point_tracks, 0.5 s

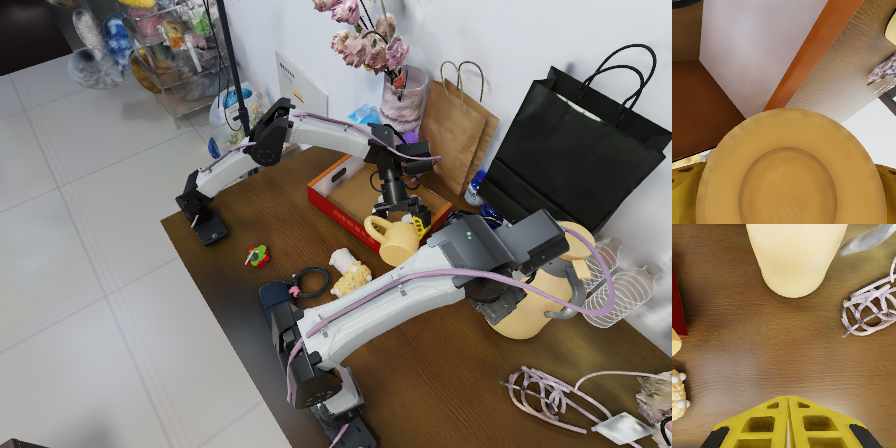R 246 112 661, 36 30 88, 57 68 -46, 0. L 159 30 964, 20 98 9, 84 -12 -54, 82. Camera 909, 0 -59 -81
0: (484.1, 279.5, 0.554)
1: (481.9, 288.1, 0.665)
2: (491.0, 297.3, 0.656)
10: (393.1, 187.0, 0.953)
11: (422.9, 234.1, 0.936)
12: (383.3, 238.7, 0.991)

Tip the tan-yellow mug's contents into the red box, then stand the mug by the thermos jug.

0: (484.1, 279.5, 0.554)
1: (481.7, 288.0, 0.665)
2: (491.1, 297.5, 0.656)
10: (404.2, 191.6, 0.898)
11: (435.6, 240.2, 0.891)
12: (408.4, 238.4, 0.965)
